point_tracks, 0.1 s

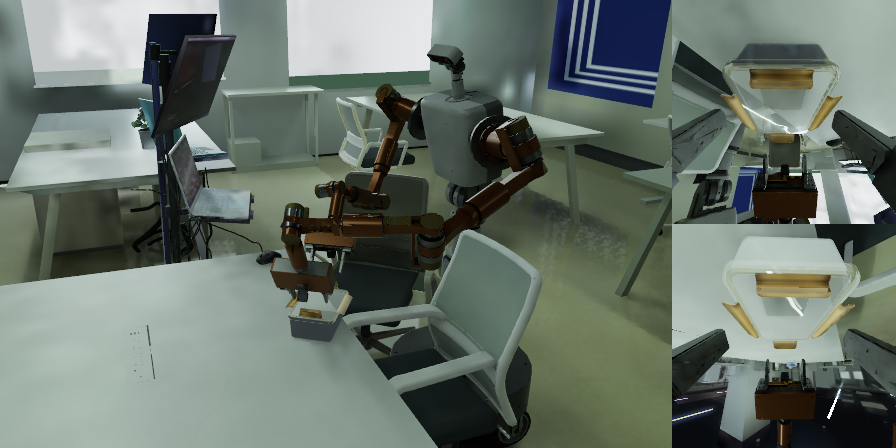R -31 134 1830, -16 90 -41, 98 8 -21, 84. L -71 201 1652, 13 60 79, -97 -8 22, 83. Camera 896, 0 -94 -34
0: (332.1, 232.5, 1.880)
1: (309.3, 266.3, 1.841)
2: (342.4, 269.5, 1.819)
10: (302.7, 273.2, 1.557)
11: (292.4, 294.7, 1.663)
12: (328.3, 298.8, 1.640)

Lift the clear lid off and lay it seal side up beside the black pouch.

0: (333.2, 236.7, 1.884)
1: (310.2, 270.5, 1.846)
2: (343.0, 273.9, 1.823)
10: (302.4, 278.0, 1.561)
11: (292.2, 299.1, 1.667)
12: (328.2, 303.4, 1.644)
